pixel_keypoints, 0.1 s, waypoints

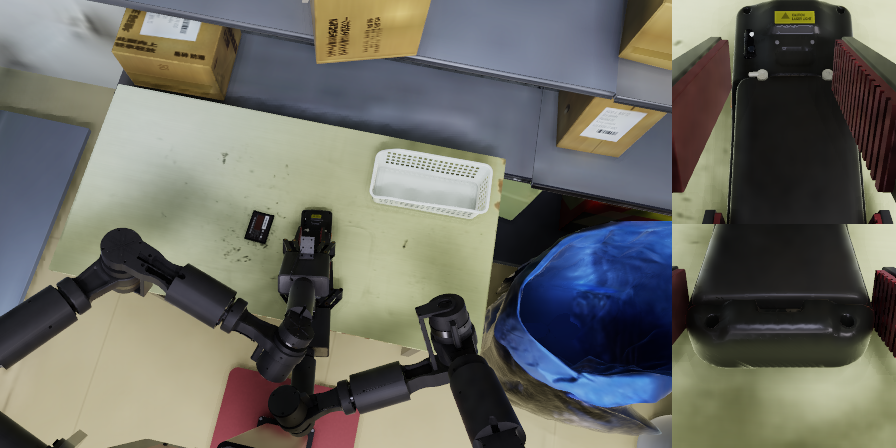R -52 95 1250, 5 -76 65, 100 5 -1, 72. L -55 22 1218, 3 -43 90, 100 5 0, 43. Camera 1238, 0 -30 -95

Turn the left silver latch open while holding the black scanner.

R475628500460560500495562500 L474555512493517511462515511
